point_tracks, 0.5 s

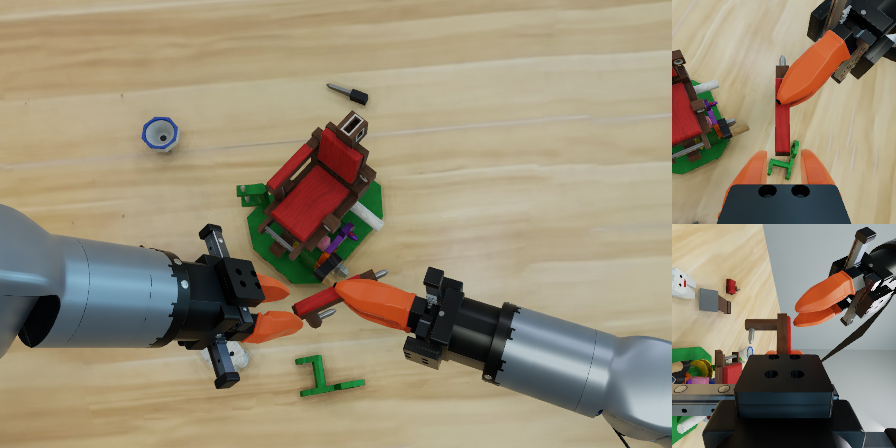R 12 61 517, -91 -26 32, -18 -44 -88, 14. L -43 71 498, 61 16 78, 38 80 -47, 24. Camera 756, 0 -30 -95
0: (486.3, 338.2, 0.479)
1: (352.9, 300.1, 0.532)
2: (346.7, 286.9, 0.502)
10: (166.1, 299.3, 0.405)
11: (294.0, 331.3, 0.488)
12: (276.5, 286.4, 0.508)

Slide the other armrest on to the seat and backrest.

0: (486.6, 338.5, 0.479)
1: (352.0, 297.8, 0.526)
2: (348.3, 290.0, 0.509)
10: (178.3, 301.2, 0.414)
11: (301.6, 333.0, 0.497)
12: (283.8, 288.3, 0.517)
